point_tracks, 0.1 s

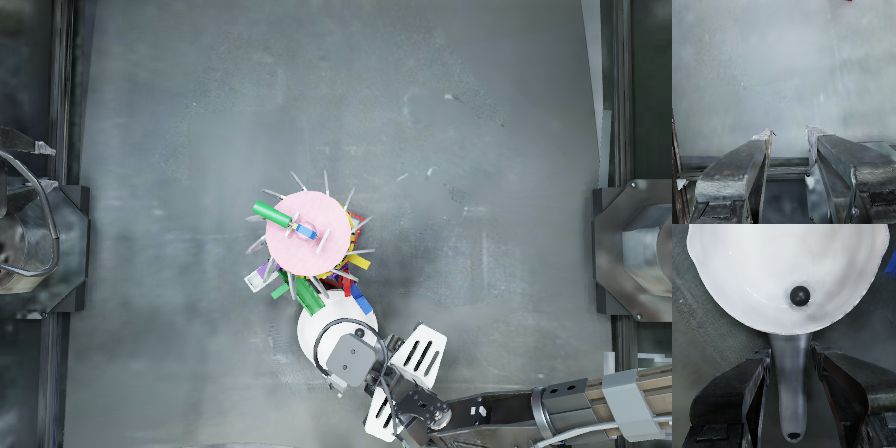R 69 191 684, -24 -9 97, 49 -87 4, 30. L -296 -55 475, 44 -12 89, -7 98 17, 24. Camera 721, 0 -6 -100
0: (416.6, 391.7, 0.568)
1: (374.9, 370.6, 0.683)
2: (391.3, 340.5, 0.685)
10: (-109.4, 171.4, 0.368)
11: (43.8, 190.6, 0.479)
12: (42.4, 147.3, 0.471)

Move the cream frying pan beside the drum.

0: (416.0, 392.0, 0.571)
1: (373.3, 374.6, 0.686)
2: (393.9, 337.1, 0.688)
10: (-94.8, 166.1, 0.374)
11: (50.6, 185.8, 0.486)
12: (49.0, 142.7, 0.479)
